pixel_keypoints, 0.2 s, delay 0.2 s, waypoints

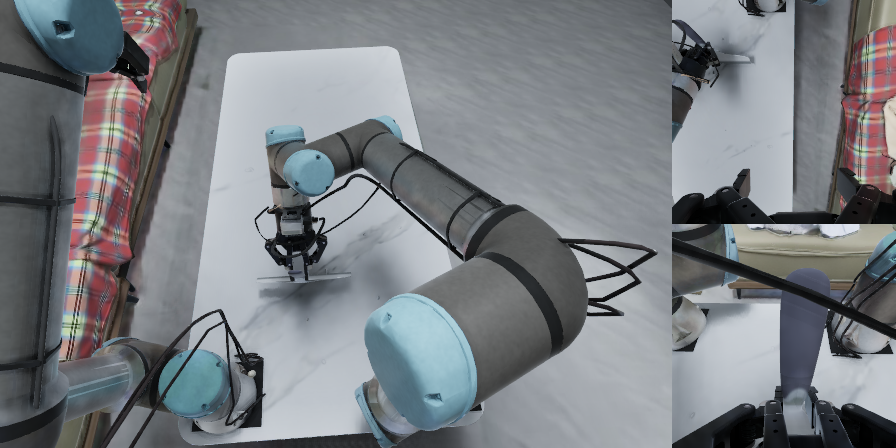R -81 112 849, 5 91 42, -100 7 -3, 26. L -347 -212 596, -1 25 97, -100 6 -3, 88. Camera 961, -1 -52 -85

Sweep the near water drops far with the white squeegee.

R487594468495662469486663470 L228215499246302500315296499
